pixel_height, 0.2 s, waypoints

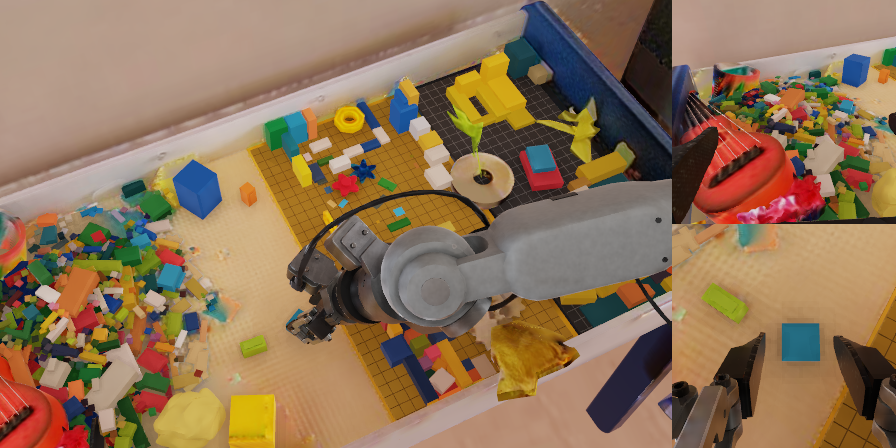R -42 905 462, -41 86 29, 57 0 82, 47. L -296 780 272, -18 26 95, 98 -2 19, 100. Camera 952, 0 83 55, 100 0 0

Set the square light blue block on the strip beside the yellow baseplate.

R304319031500500500501 L045426172500500500500
